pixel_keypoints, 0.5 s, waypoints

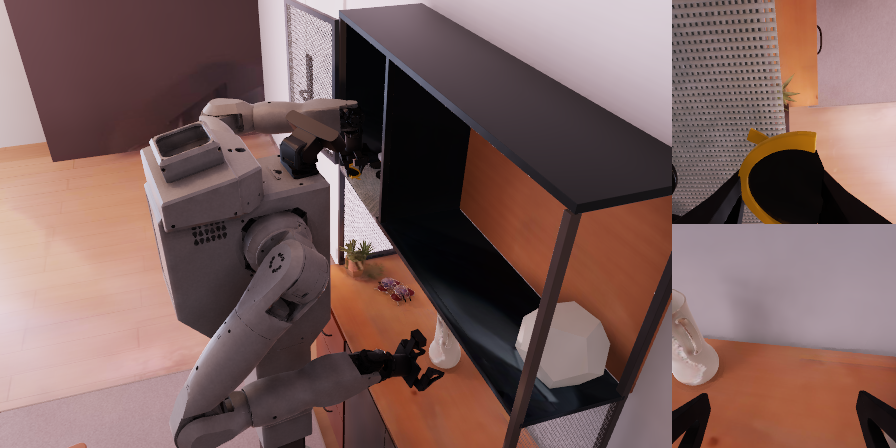R 257 378 1604, 84 8 53, 43 51 -75, 89. L 61 -175 2017, 2 83 56, -98 14 -17, 41. Base. Head 17 58. Camera 1521, 0 -83 -56

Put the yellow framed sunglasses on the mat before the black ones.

R559711500584688498604727502 L525363507518412506532409506 B500500500
